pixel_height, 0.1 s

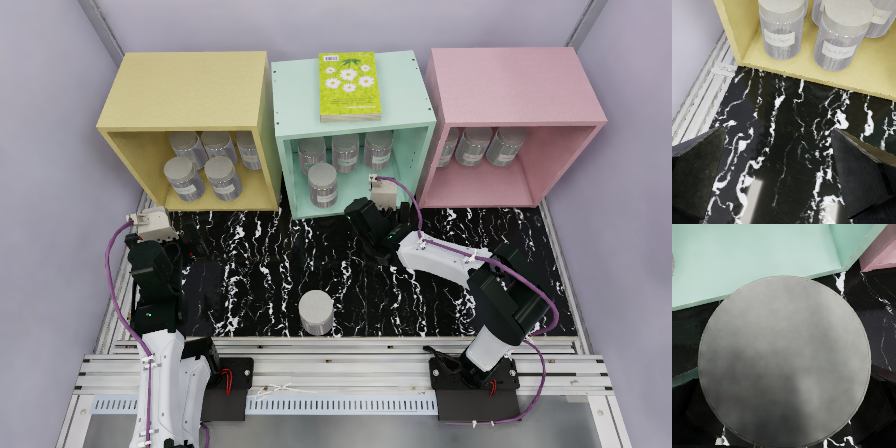R 107 878 502, 14 57 81, 99 -7 -12, 81. L -371 781 410, -24 27 93, 97 1 25, 86. Camera 974, -1 87 49, 100 1 0

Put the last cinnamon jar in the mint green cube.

R377214119506482506469 L176237192500500500501
